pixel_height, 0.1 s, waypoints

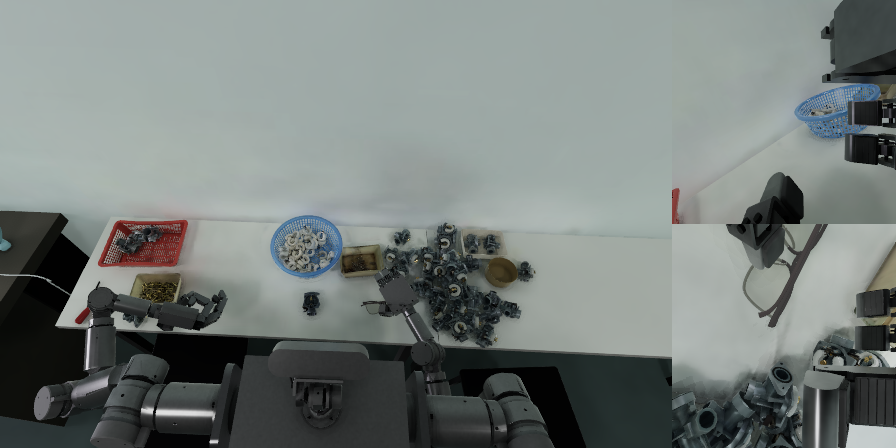R 199 1219 533, 8 98 20, -6 21 -98, 78, tips -60 -49 146, -82 -139 145, -58 -157 143, -6 -90 64. L -440 1104 483, 5 34 94, 100 1 -5, 53, tips -58 80 131, -66 138 126, -44 166 129, -11 105 32. Camera 1284, 0 82 57, 100 0 0

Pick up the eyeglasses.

R388295067500504501503t500500500i500500500m500500500 L204295180500500499503t500500500i500500500m500499500r500500500
